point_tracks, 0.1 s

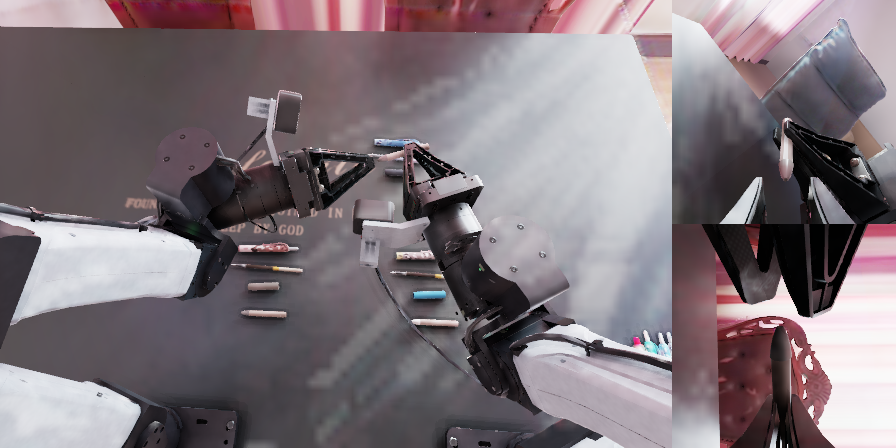R 91 -81 456, -31 -85 43, -5 -44 -90, 7. L 28 -72 452, 95 -29 11, 18 25 -95, 23. Camera 557, -3 -42 -91
0: (458.0, 243.2, 0.404)
1: (411.2, 162.4, 0.468)
2: (414.1, 149.0, 0.444)
10: (260.9, 191.9, 0.439)
11: (364.0, 165.1, 0.431)
12: (355.2, 161.5, 0.472)

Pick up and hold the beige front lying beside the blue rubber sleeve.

0: (452.2, 241.8, 0.403)
1: (404.0, 160.0, 0.463)
2: (406.0, 149.9, 0.445)
10: (260.9, 191.9, 0.439)
11: (364.0, 165.1, 0.432)
12: (355.3, 161.5, 0.472)
